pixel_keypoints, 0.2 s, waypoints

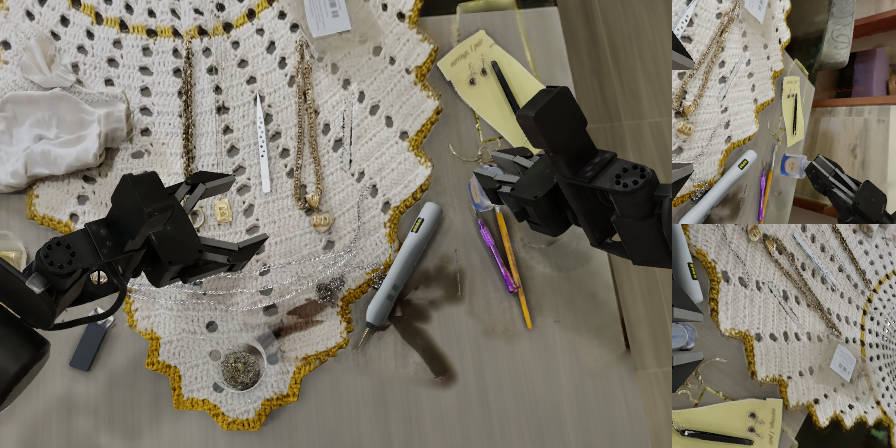R 182 -59 823, -45 -25 86, 72 -68 18, 23. L -102 -12 793, 75 -29 59, 50 84 -22, 69. Camera 909, 0 -26 -97

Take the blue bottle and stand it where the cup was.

R782484504695452507715428504 L292546495414549495374442496
